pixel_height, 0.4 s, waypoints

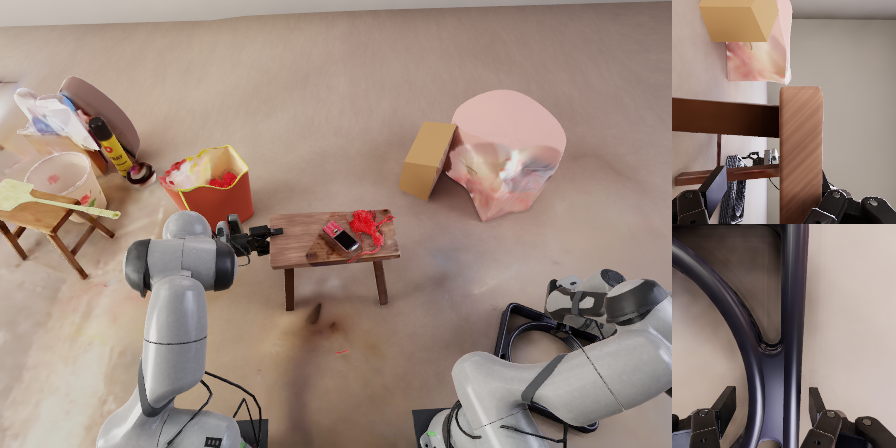R 755 1315 476, 0 100 0, 41 0 91, 64. L -177 1097 694, 98 -2 20, -2 -100 0, 74. Camera 1365, 0 83 56, 100 0 0

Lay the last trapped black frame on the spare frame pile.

R555323056500500500499 L283239259498499502514
